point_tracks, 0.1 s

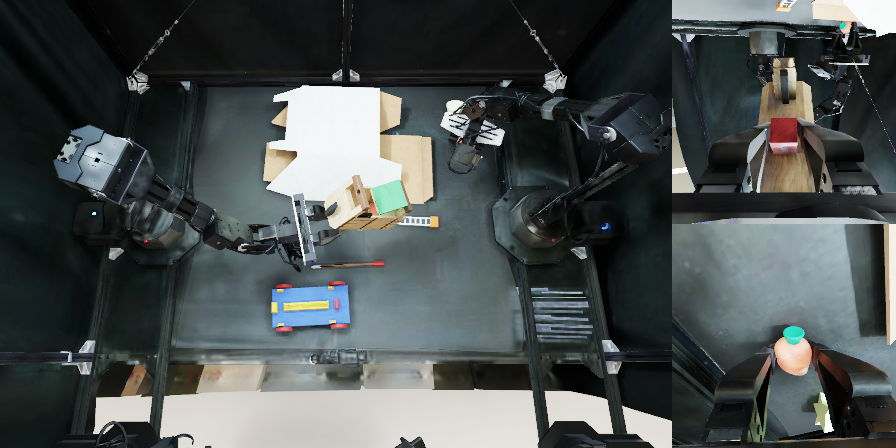R 338 -207 1118, 1 30 95, -92 -37 13, 32. L 20 -6 899, 97 -18 13, -21 -93 30, 22. Camera 1022, 0 -30 -95
0: (475.9, 122.9, 1.004)
1: (471.5, 150.0, 1.115)
2: (452.9, 143.4, 1.122)
10: (290.3, 231.2, 0.883)
11: (343.3, 212.0, 0.905)
12: (347.6, 230.2, 0.893)

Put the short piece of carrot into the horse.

0: (475.9, 122.9, 1.001)
1: (469.3, 149.4, 1.113)
2: (454.2, 143.9, 1.118)
10: (290.3, 231.2, 0.883)
11: (344.5, 216.8, 0.902)
12: (346.5, 225.4, 0.896)
